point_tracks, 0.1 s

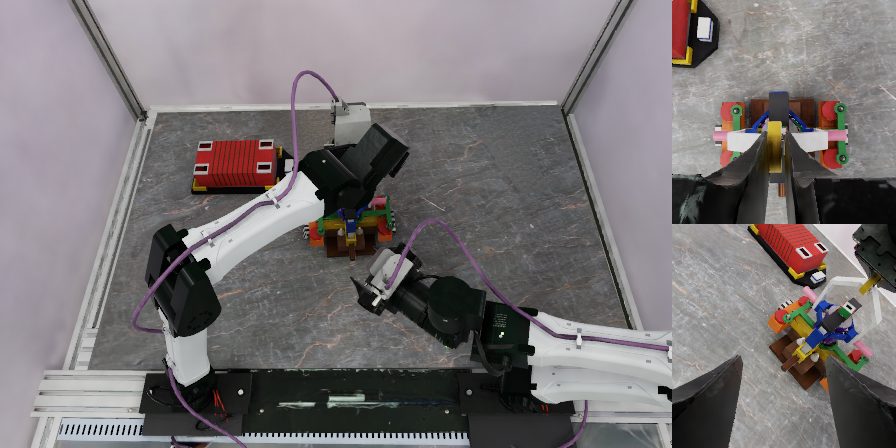R 51 70 786, -73 -50 47, 60 -80 6, 60. L 24 -96 893, -4 -41 91, 100 -7 1, 9. Camera 956, -3 -50 -86
0: (424.5, 307.6, 0.730)
1: (352.1, 284.9, 0.783)
2: (380.4, 246.4, 0.788)
10: (353.0, 196.2, 0.783)
11: (355.9, 173.1, 0.893)
12: (340.8, 174.1, 0.892)

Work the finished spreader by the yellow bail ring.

0: (424.5, 307.7, 0.730)
1: (352.1, 285.0, 0.784)
2: (380.5, 246.4, 0.789)
10: (353.3, 196.7, 0.783)
11: (354.5, 174.5, 0.892)
12: (344.1, 175.1, 0.892)
